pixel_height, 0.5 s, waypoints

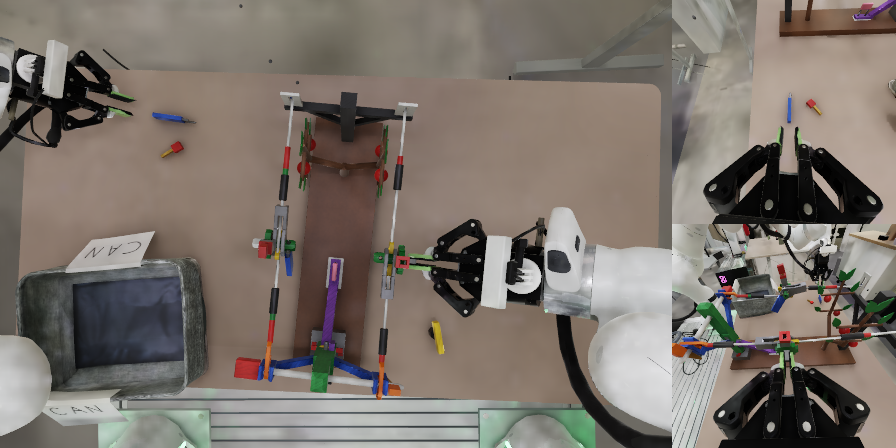R 101 646 -38, -86 50 8, 8 -3 100, 10. L -396 795 228, 69 71 -12, -16 -2 -99, 22. Camera 852, -2 100 2, 100 2 0

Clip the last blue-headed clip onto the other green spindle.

R417261206500500500490 L152114018497501499501
